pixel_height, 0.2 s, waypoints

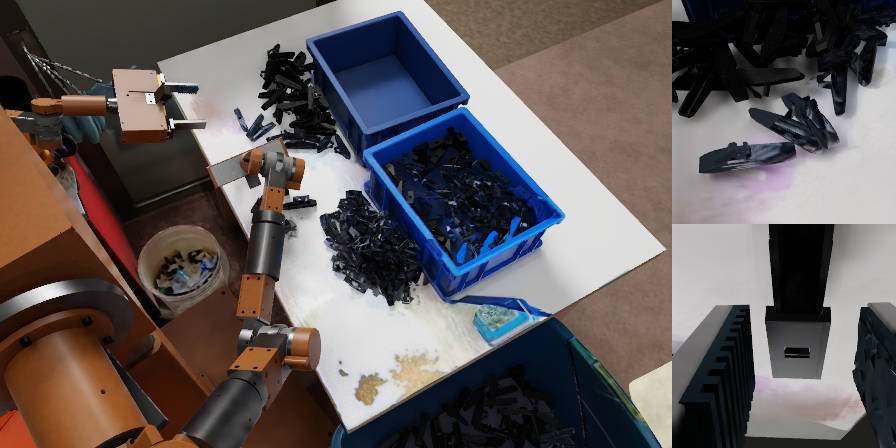R -211 952 735, -25 77 59, -90 5 -44, 27. L -307 857 817, 89 33 31, 28 12 -95, 88. Camera 988, 0 86 52, 100 0 0

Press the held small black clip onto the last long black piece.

R243162038500500500499 L195106130500500500500
